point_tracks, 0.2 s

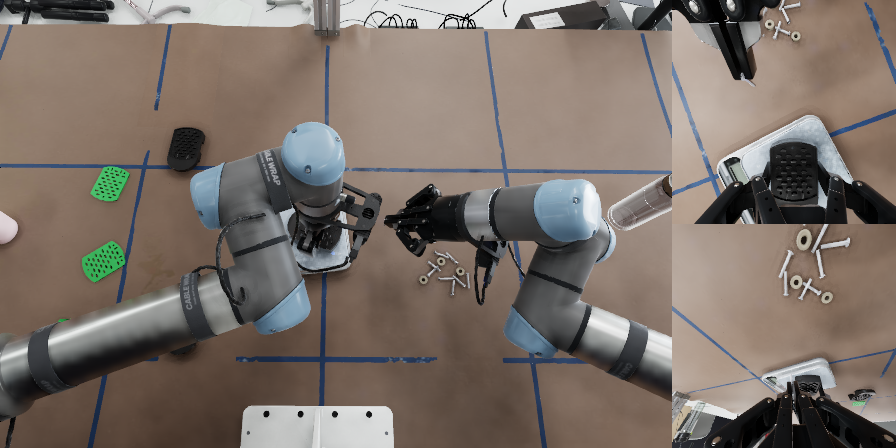R 104 -4 726, -62 4 79, -36 88 -32, 6. L -30 14 775, -1 33 94, -35 88 -32, 67. Camera 786, 1 -33 -94
0: (447.6, 218.5, 0.632)
1: (394.9, 215.4, 0.730)
2: (390.4, 228.0, 0.722)
10: (318.5, 208.2, 0.662)
11: (312.4, 251.2, 0.761)
12: (328.5, 211.6, 0.789)

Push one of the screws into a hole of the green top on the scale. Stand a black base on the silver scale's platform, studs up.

0: (447.7, 218.4, 0.632)
1: (394.4, 216.8, 0.729)
2: (391.0, 226.4, 0.723)
10: (314.8, 206.6, 0.654)
11: (307.5, 252.5, 0.752)
12: (326.9, 208.1, 0.782)
